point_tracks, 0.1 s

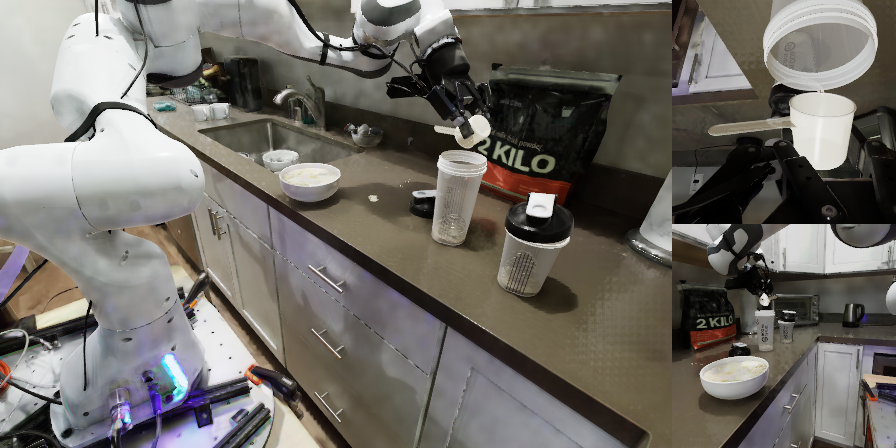R 259 -172 623, 33 92 -20, 88 -22 43, 45. Camera 408, 0 -86 -50
0: (450.6, 75.7, 0.646)
1: (464.0, 132.3, 0.609)
2: (488.8, 128.5, 0.637)

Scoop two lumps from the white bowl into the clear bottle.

0: (450.8, 67.8, 0.635)
1: (470.8, 126.6, 0.616)
2: (479.4, 125.2, 0.629)
